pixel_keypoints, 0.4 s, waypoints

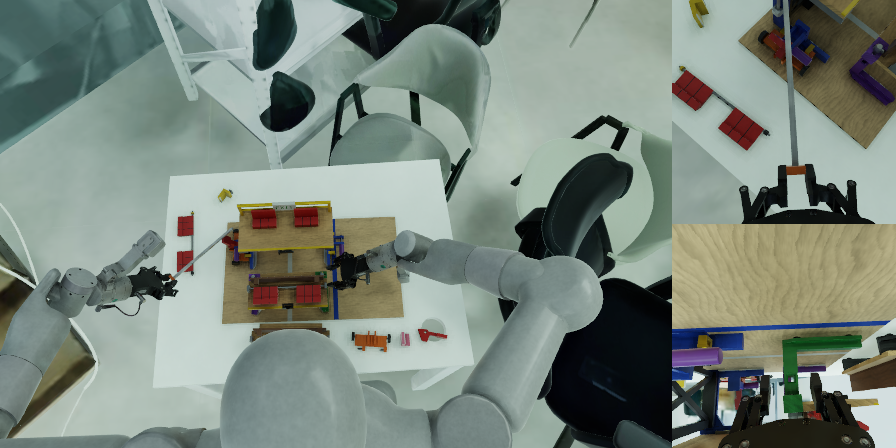R -6 131 1265, -70 32 64, 5 92 -40, 37. L -402 136 1191, 42 0 91, 72 61 -33, 17. Camera 1278, -1 -40 -92

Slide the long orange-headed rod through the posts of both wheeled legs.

R533558500497559502498595499 L291591536334596529332585525
